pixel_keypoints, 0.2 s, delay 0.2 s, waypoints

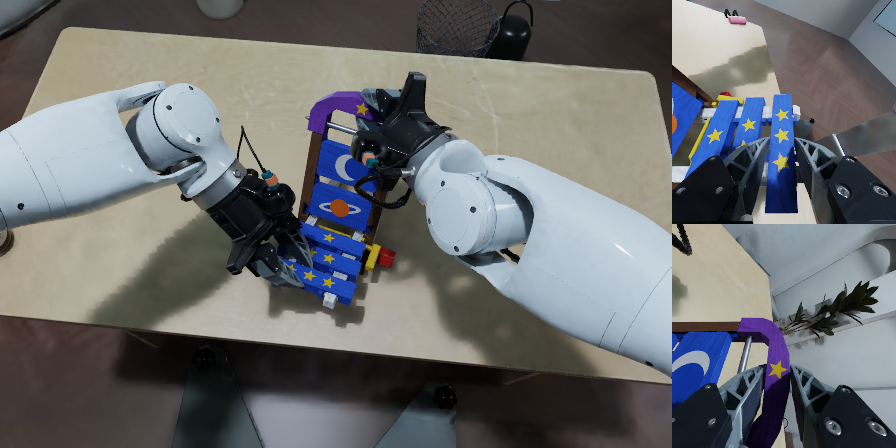R 43 -155 644, -44 -58 69, 19 -81 -55, 23. L -47 69 667, 58 71 41, -32 66 -68, 27. Camera 745, 0 -41 -91

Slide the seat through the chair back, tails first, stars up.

R582389500527355506538294492 L409482499459597497473553504
